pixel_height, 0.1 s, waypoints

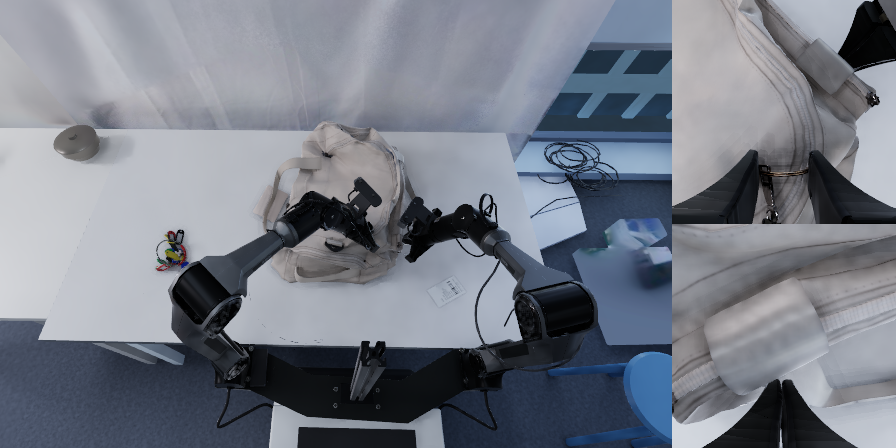R 180 838 444, -45 86 26, 53 2 85, 0. L 67 763 435, 46 84 29, 57 -3 -82, 27. Camera 945, -1 86 51, 100 1 0

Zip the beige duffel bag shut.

R407239108500500500500 L371230183502509499473
